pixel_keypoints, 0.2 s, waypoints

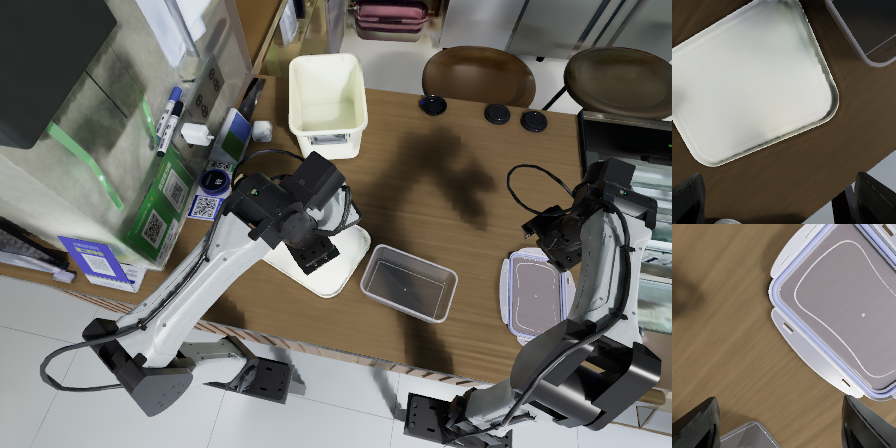R 409 45 742, 9 27 96, 53 80 -27, 61. L -44 31 690, 15 20 97, 53 81 -25, 75. Camera 873, -4 -44 -90

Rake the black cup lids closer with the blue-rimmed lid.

R738504528699508522718555521 L439498479478544484443485483
